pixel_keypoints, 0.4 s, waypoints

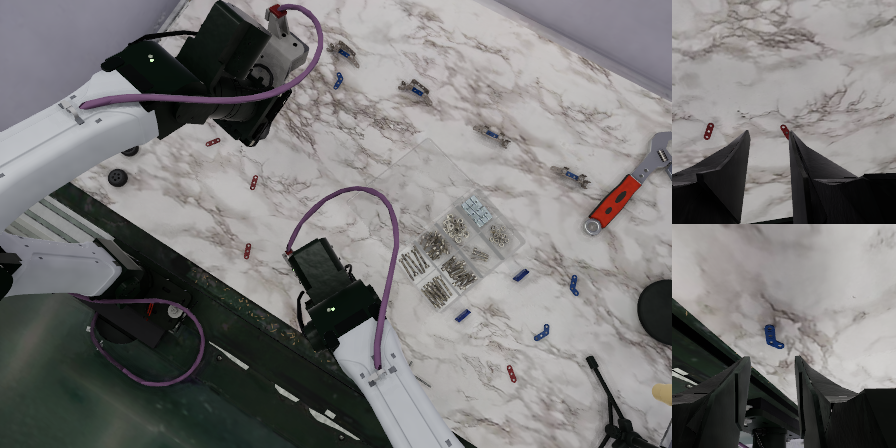R 37 176 709, 1 19 98, 82 -57 10, 33. L -122 -156 689, 31 -17 94, 74 67 -13, 29. Camera 770, -1 -19 -98

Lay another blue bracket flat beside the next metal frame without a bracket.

R526671534510677529534652529 L379345500435367499411335501
